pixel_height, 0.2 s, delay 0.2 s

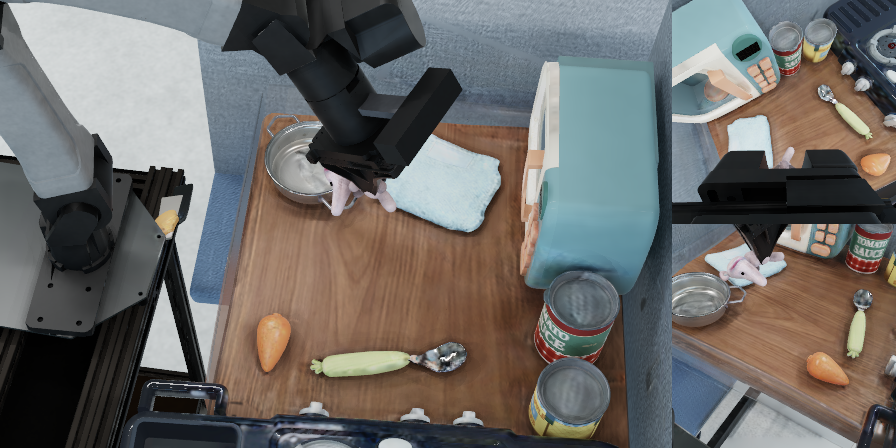R 33 856 631, 48 85 -19, -55 12 -83, 11. Camera 941, 0 83 56, 100 0 0

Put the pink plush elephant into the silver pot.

R343150083495486489494
